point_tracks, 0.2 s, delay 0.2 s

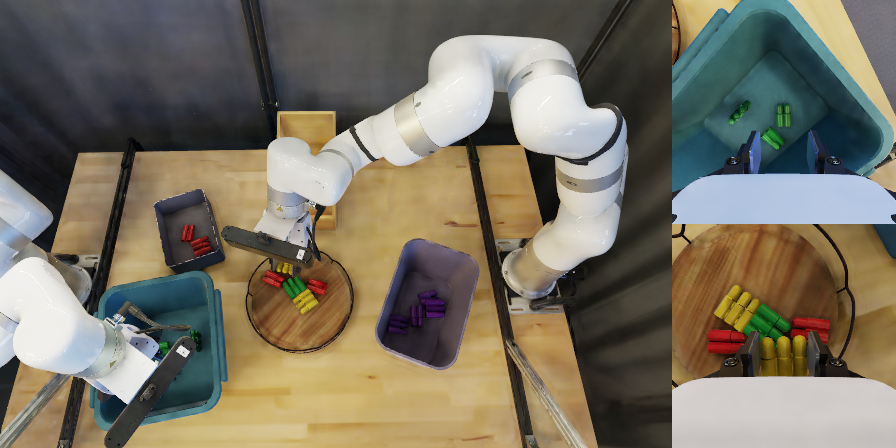R -110 92 946, -9 74 66, -95 -27 17, 42. L -343 259 786, 1 43 90, -54 76 -36, 45. Camera 991, -1 -43 -90
0: (286.6, 225.7, 0.867)
1: (298.8, 270.4, 0.941)
2: (272.5, 262.3, 0.952)
10: (115.6, 356.8, 0.677)
11: (134.2, 383.1, 0.774)
12: (159.2, 351.7, 0.797)

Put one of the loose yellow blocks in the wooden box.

0: (280.1, 194.2, 0.813)
1: (289.0, 229.9, 0.912)
2: (281.4, 225.4, 0.917)
10: (115.6, 356.9, 0.677)
11: (134.1, 383.3, 0.774)
12: (159.3, 351.5, 0.797)
